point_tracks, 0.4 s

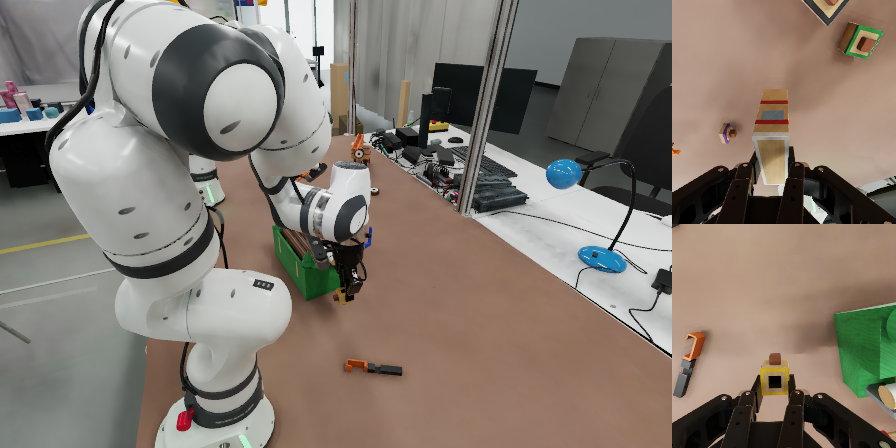R 29 176 870, 0 85 53, -33 -50 80, 32. L -200 -154 1355, -46 62 63, -42 48 -77, 32. Camera 716, 0 -85 -53
0: (348.0, 254.8, 0.806)
1: (350.8, 298.3, 0.849)
2: (343.7, 285.1, 0.891)
10: (298.1, 164.3, 1.279)
11: (283.2, 188.6, 1.335)
12: (290.0, 183.6, 1.375)

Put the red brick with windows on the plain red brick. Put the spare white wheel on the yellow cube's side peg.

0: (348.1, 254.8, 0.806)
1: (348.6, 294.2, 0.862)
2: (345.8, 289.0, 0.878)
10: (308.0, 148.1, 1.209)
11: (294.4, 175.0, 1.268)
12: (296.0, 172.8, 1.284)
